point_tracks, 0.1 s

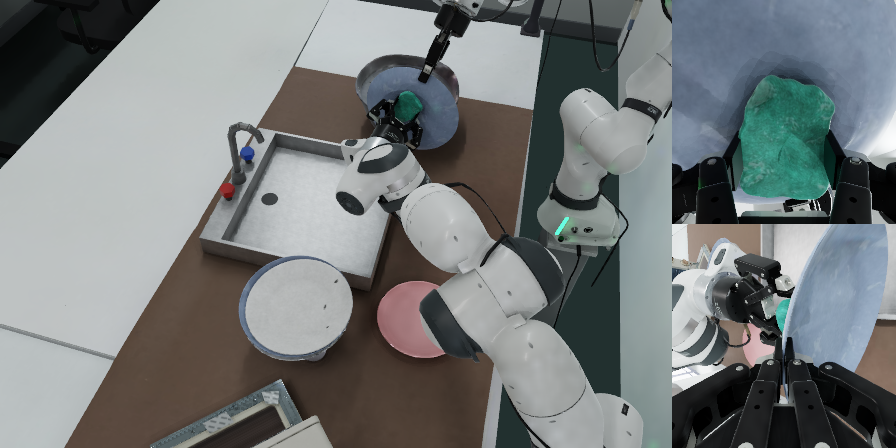R 205 -342 1359, -44 88 19, 17 -13 98, 4. L 168 -279 1399, 41 -70 59, -80 -58 -14, 56. Camera 1192, 0 -63 -77
0: (448.6, 28.7, 1.335)
1: (423.9, 76.6, 1.347)
2: (424.2, 77.8, 1.371)
10: (388.4, 138.2, 1.328)
11: (393.7, 97.8, 1.394)
12: (418.6, 117.3, 1.404)

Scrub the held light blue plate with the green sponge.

0: (448.3, 29.9, 1.335)
1: (423.9, 78.0, 1.349)
2: (424.1, 78.9, 1.369)
10: (389.0, 143.4, 1.341)
11: (401.5, 109.4, 1.411)
12: (413.1, 118.7, 1.415)
